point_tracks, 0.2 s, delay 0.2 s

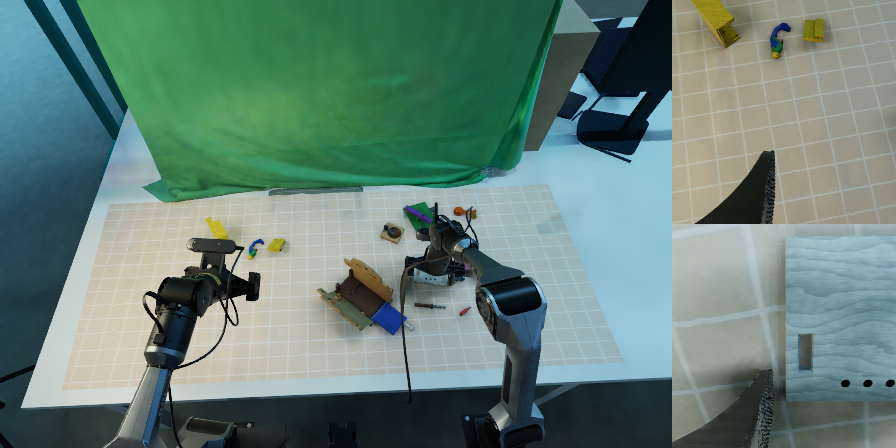R 255 146 1117, 2 56 83, 99 10 -9, 99. L -217 115 862, 8 1 100, 99 9 -8, 97. Camera 1027, -2 -56 -83
0: (439.0, 256.1, 1.017)
1: (408.4, 275.9, 1.122)
2: (453.2, 280.8, 1.111)
10: (209.5, 287.6, 0.742)
11: (259.0, 282.2, 0.857)
12: (204.4, 276.8, 0.866)

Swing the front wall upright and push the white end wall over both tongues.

0: (438.6, 257.7, 1.018)
1: (408.4, 277.6, 1.123)
2: (453.4, 282.4, 1.111)
10: (209.5, 287.4, 0.742)
11: (259.2, 282.1, 0.857)
12: (204.3, 276.7, 0.866)
